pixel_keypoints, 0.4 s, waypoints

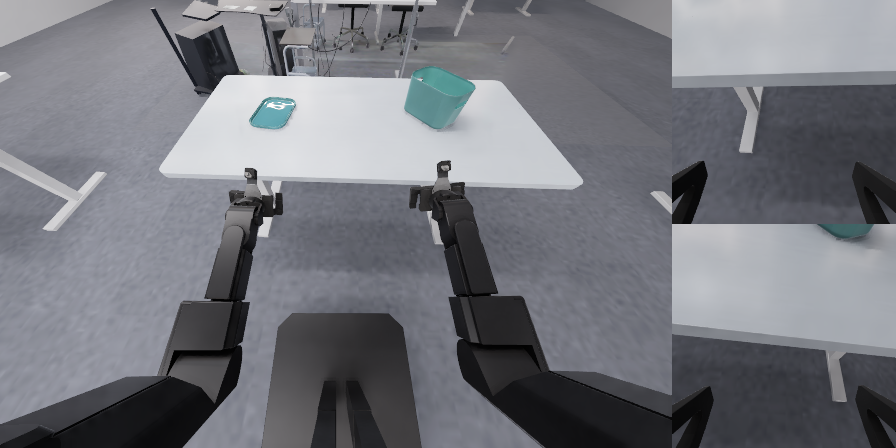R 298 -111 601, 10 -48 87, 99 -7 -15, 99. L -239 -90 612, -9 -44 90, 99 4 11, 99. Base. Camera 524, 0 -50 -87

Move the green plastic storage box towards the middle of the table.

R609466479574447483614442482 L414475479445457483406454482
